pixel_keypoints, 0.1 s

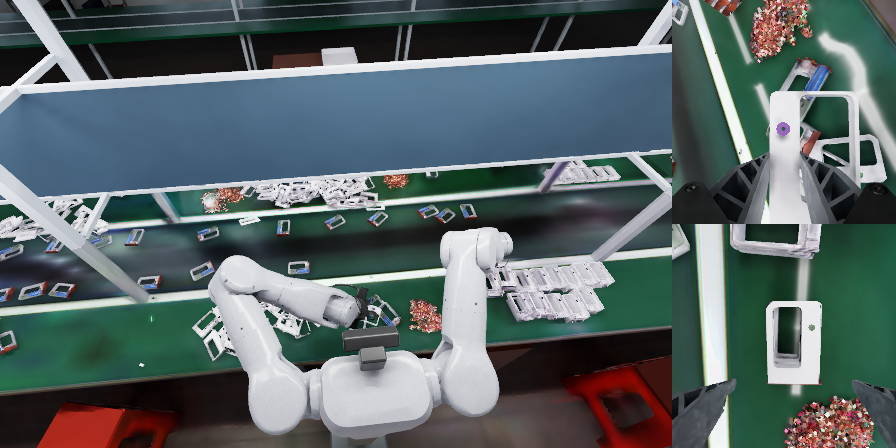R 515 219 1181, 2 62 78, 14 77 -62, 82. L 112 305 1110, 44 20 87, -30 95 -7, 20. Camera 1224, -2 -62 -78

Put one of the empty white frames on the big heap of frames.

R641560500624565503637603497 L496613541506619541507611543
